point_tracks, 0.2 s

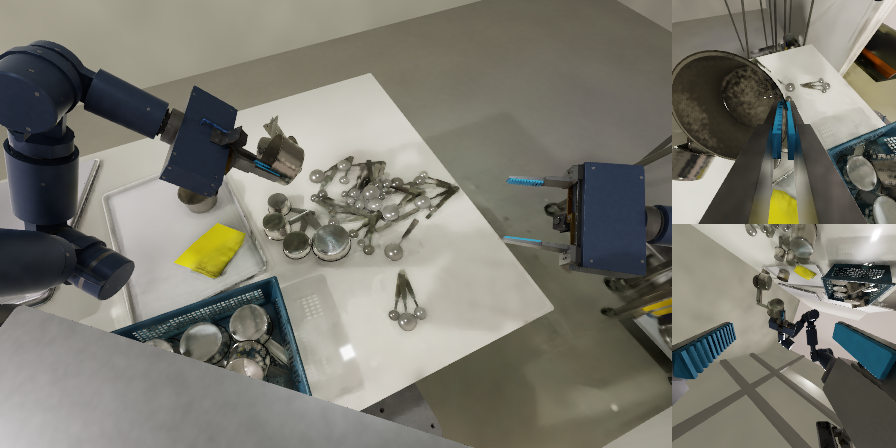R 282 -23 505, -96 -13 26, -19 96 -21, 92. L -113 -88 560, 76 32 56, 1 86 -51, 4. Base. Head 15 60. Camera 709, -1 -50 -87
0: (604.0, 219.2, 0.473)
1: (517.0, 176.7, 0.517)
2: (512.0, 244.1, 0.493)
10: (203.5, 141.5, 0.493)
11: (271.0, 179.0, 0.554)
12: (272.2, 168.2, 0.567)
base: (0.000, 0.000, 0.000)
head: (0.263, 1.046)

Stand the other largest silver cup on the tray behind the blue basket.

0: (629.0, 210.8, 0.460)
1: (533.9, 173.2, 0.515)
2: (531.7, 241.6, 0.494)
10: (187.1, 134.3, 0.505)
11: (251.8, 171.2, 0.580)
12: (252.2, 162.6, 0.590)
head: (0.260, 1.044)
